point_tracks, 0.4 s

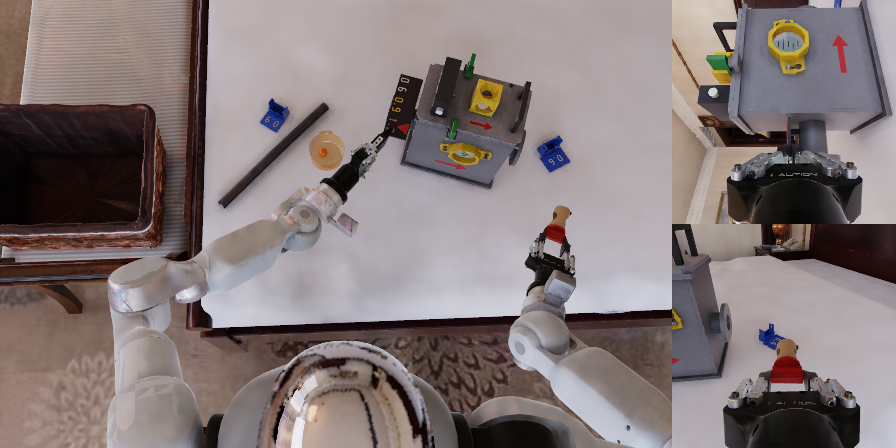R 456 24 1222, 35 -60 72, 91 39 -13, 40. L 115 -200 1272, 66 -72 24, -1 31 95, 4. Camera 1278, 1 -31 -95
0: (548.9, 273.3, 1.136)
1: (540.4, 230.0, 1.226)
2: (567.9, 241.2, 1.219)
10: (353.2, 170.5, 1.244)
11: (388.5, 134.7, 1.284)
12: (389.5, 129.7, 1.261)

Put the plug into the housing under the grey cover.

0: (517.2, 243.7, 1.088)
1: (524.2, 201.6, 1.168)
2: (533.5, 206.0, 1.166)
10: (353.1, 170.5, 1.244)
11: (388.5, 134.3, 1.282)
12: (389.3, 130.1, 1.263)
